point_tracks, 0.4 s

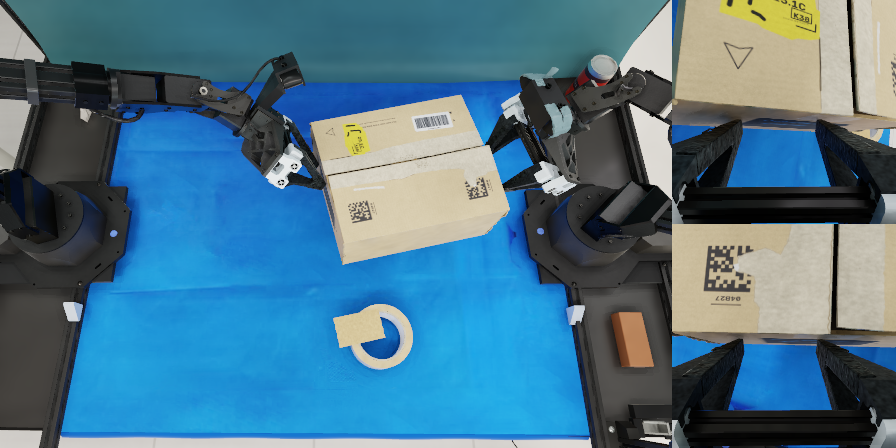R 244 -82 681, -63 44 63, -27 -89 36, 56. L -32 -83 687, 74 41 53, 22 60 -77, 55. Camera 788, 0 -35 -94
0: (567.9, 126.0, 0.604)
1: (502.9, 192.2, 0.667)
2: (483.7, 150.9, 0.694)
10: (251.4, 131.2, 0.624)
11: (320.1, 184.2, 0.658)
12: (311.5, 159.8, 0.716)

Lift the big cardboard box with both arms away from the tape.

0: (569.4, 121.3, 0.595)
1: (500.9, 187.1, 0.657)
2: (482.3, 144.4, 0.682)
10: (252.5, 124.6, 0.619)
11: (323.7, 176.0, 0.652)
12: (314.4, 152.5, 0.710)
